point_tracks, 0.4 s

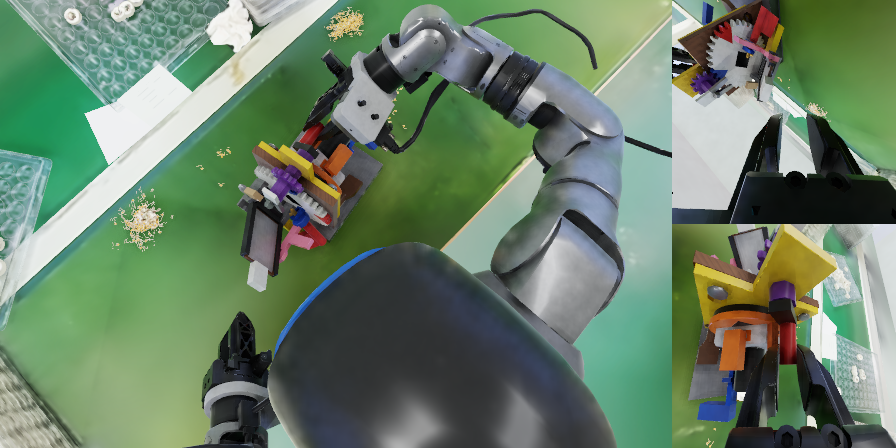R -25 -115 632, -70 48 53, -71 -59 -39, 14. L -115 119 602, -13 -64 75, -47 71 52, 22. Camera 765, 0 -19 -98
0: (389.6, 66.1, 0.568)
1: (325.3, 138.6, 0.638)
2: (305.1, 120.1, 0.625)
10: (235.5, 423.8, 0.511)
11: (230.1, 338.0, 0.613)
12: (243.6, 315.8, 0.591)

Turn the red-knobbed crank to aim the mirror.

0: (387.8, 63.0, 0.566)
1: (320.1, 133.1, 0.634)
2: (308.1, 122.3, 0.626)
10: (235.6, 423.9, 0.511)
11: (230.2, 338.1, 0.613)
12: (243.6, 316.0, 0.591)
